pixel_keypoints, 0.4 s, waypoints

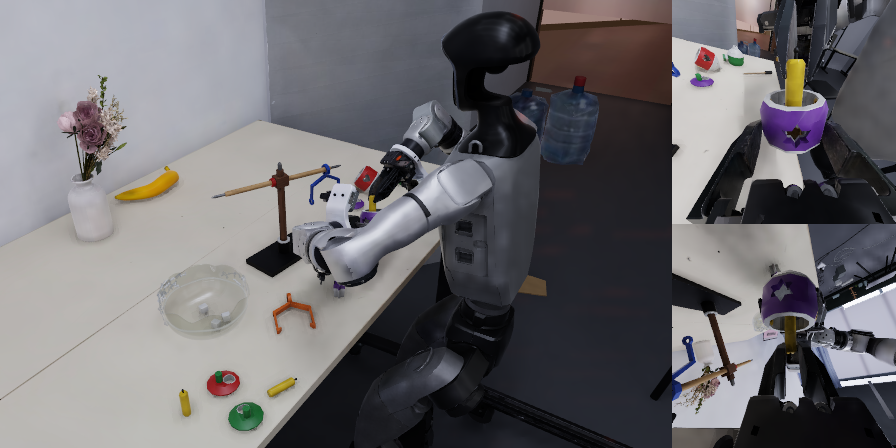R 73 -51 1118, -60 76 -26, 52 12 -85, 12. L 76 2 1128, 69 -13 71, 72 10 -69, 60. Camera 718, 0 -85 -52

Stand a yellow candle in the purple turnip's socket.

R574399501535466496542467505 L496515500552503505527498496
